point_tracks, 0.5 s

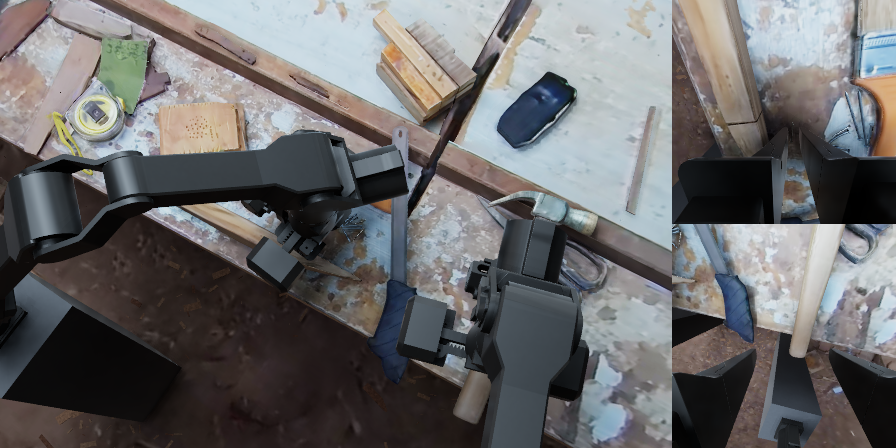R 156 145 902, -1 26 97, 96 26 -6, 68. L -27 13 1057, -1 27 96, 61 -76 22, 11. Camera 1040, 0 -27 -96
0: (501.2, 343.0, 0.787)
1: (440.0, 345.8, 0.905)
2: (518.3, 367.2, 0.900)
10: (313.0, 206.9, 0.942)
11: (322.2, 225.4, 1.061)
12: (307.5, 243.5, 1.054)

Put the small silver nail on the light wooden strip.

0: (501.2, 342.9, 0.787)
1: (440.0, 345.7, 0.905)
2: (518.7, 367.2, 0.900)
10: (313.0, 208.9, 0.950)
11: (322.1, 226.9, 1.069)
12: (307.2, 245.3, 1.062)
